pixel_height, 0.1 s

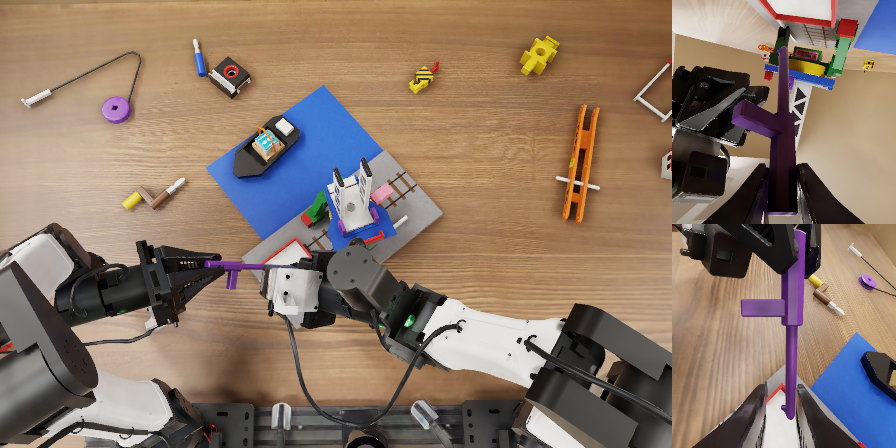R -94 778 175, -83 47 31, 15 -36 92, 17. L -176 744 182, 92 23 33, -38 22 90, 14. Camera 890, -1 95 31, 100 1 0

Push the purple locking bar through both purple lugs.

R281274123501500502499 L213267146500500500486
